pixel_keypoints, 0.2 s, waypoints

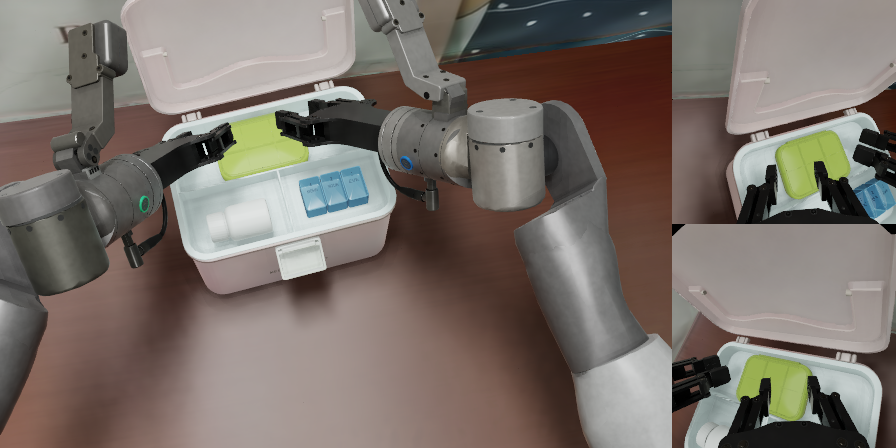R -34 -110 849, -65 -22 72, 75 -32 58, 36. L -130 -85 838, 30 -37 88, 91 -16 -38, 36. Camera 897, 0 -39 -92

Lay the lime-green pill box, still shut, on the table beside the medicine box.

R550368506448352508486334504 L313430505396364505352380503
